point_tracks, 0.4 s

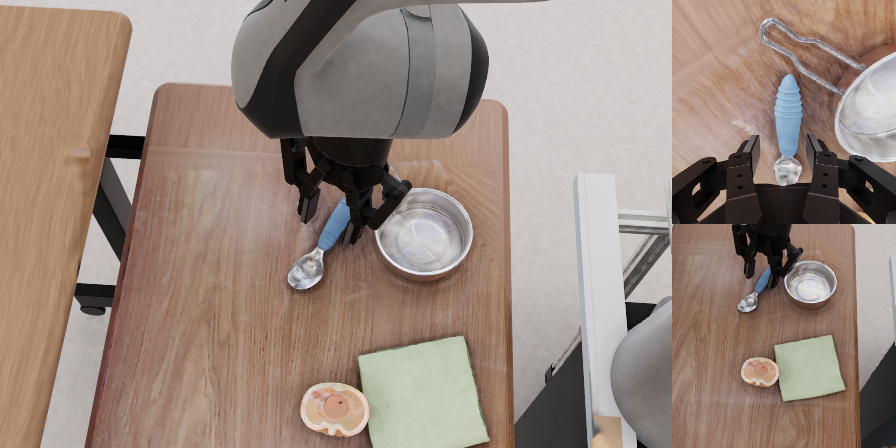R -5 -6 857, -18 67 72, 85 47 -23, 42. Camera 792, 0 -45 -89
0: (353.6, 130.6, 0.771)
1: (305.3, 204.4, 0.864)
2: (356.7, 232.8, 0.850)

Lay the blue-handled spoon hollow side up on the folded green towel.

0: (351.3, 133.1, 0.774)
1: (303.9, 206.5, 0.867)
2: (355.3, 234.6, 0.853)
